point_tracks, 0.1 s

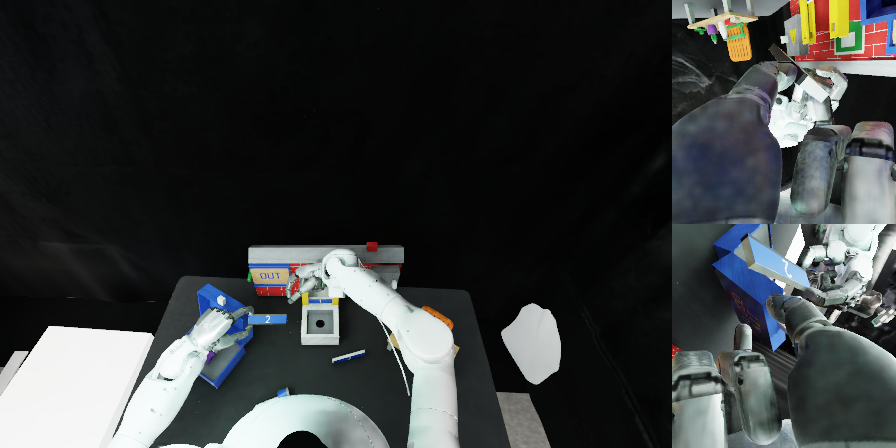R -145 235 1071, -56 83 10, 23 27 -94, 25, tips -51 -74 198, -48 -107 197, -26 -72 102, -8 -80 92, 10 -88 83. L -262 295 1029, 67 3 74, 6 -100 -2, 28, tips -45 79 193, -45 116 193, -23 77 100, -6 82 91, 13 89 80. Camera 1183, 3 -68 -73
0: (311.1, 267.3, 1.059)
1: (289.7, 294.7, 1.092)
2: (291.1, 301.4, 1.050)
3: (-0.051, -0.074, 0.198)
4: (-0.048, -0.107, 0.197)
5: (-0.026, -0.072, 0.102)
6: (-0.008, -0.080, 0.092)
7: (0.010, -0.088, 0.083)
10: (213.4, 328.2, 0.940)
11: (250.8, 312.6, 1.029)
12: (249.9, 328.1, 1.030)
13: (-0.045, 0.079, 0.193)
14: (-0.045, 0.116, 0.193)
15: (-0.023, 0.077, 0.100)
16: (-0.006, 0.082, 0.091)
17: (0.013, 0.089, 0.080)

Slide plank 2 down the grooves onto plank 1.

0: (310.9, 267.3, 1.059)
1: (289.6, 294.5, 1.093)
2: (291.0, 301.4, 1.050)
10: (232.2, 316.7, 0.970)
11: (267.9, 304.7, 1.055)
12: (265.9, 315.1, 1.061)
16: (-0.006, 0.082, 0.090)
